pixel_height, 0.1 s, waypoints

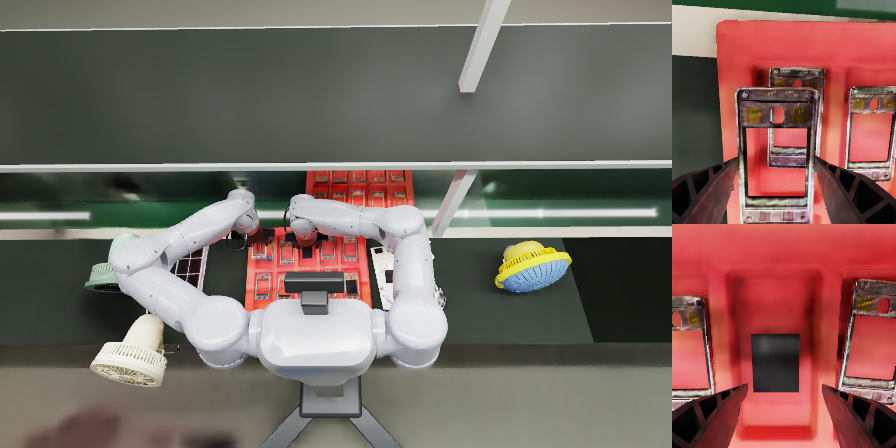R -113 1217 548, 0 100 0, 100 0 4, 46. L -284 1195 544, 1 100 0, 100 -1 5, 48. Camera 1275, -1 88 47, 100 1 0

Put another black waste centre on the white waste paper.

R307250051500500501499 L257247082501500501495
